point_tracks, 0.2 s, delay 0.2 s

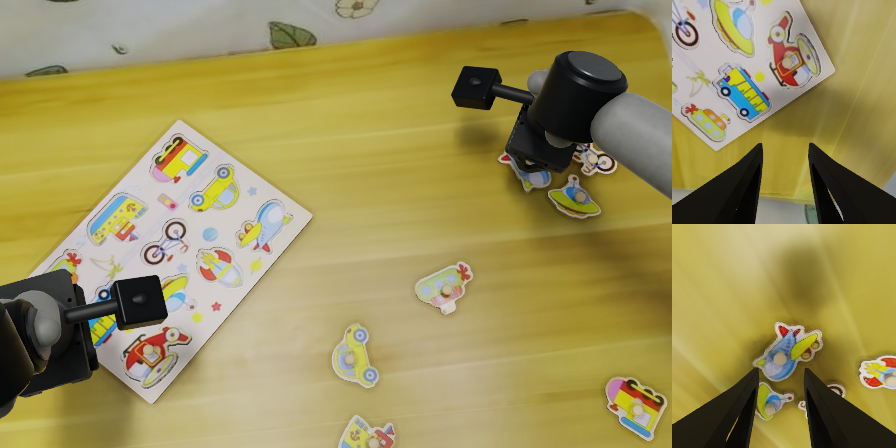R 230 -84 898, -1 33 95, 40 -86 30, 35. L -260 122 762, 0 31 95, 29 91 -30, 35. Camera 869, 0 -32 -95
0: (561.7, 104.1, 0.784)
1: (524.6, 172.5, 0.889)
2: (540.1, 133.0, 0.906)
10: (29.1, 324.2, 0.648)
11: (79.9, 374.0, 0.753)
12: (69.3, 320.8, 0.770)

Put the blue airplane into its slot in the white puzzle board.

0: (558.2, 113.1, 0.797)
1: (523.0, 176.4, 0.903)
2: (536.1, 142.6, 0.917)
10: (28.8, 324.3, 0.648)
11: (79.8, 374.5, 0.753)
12: (69.2, 320.5, 0.770)
